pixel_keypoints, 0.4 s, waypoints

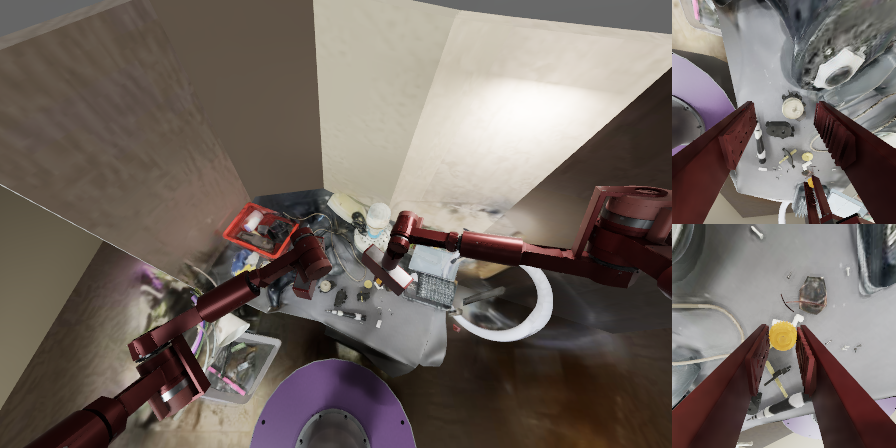R 156 204 821, 0 51 86, 69 62 -37, 21. L -73 183 751, 0 52 85, 21 -84 51, 49. Base. Camera 866, 1 -52 -85

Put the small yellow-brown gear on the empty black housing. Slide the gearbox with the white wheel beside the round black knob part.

R531577485524589484530598489 L440569456456578455442600469 B500500500
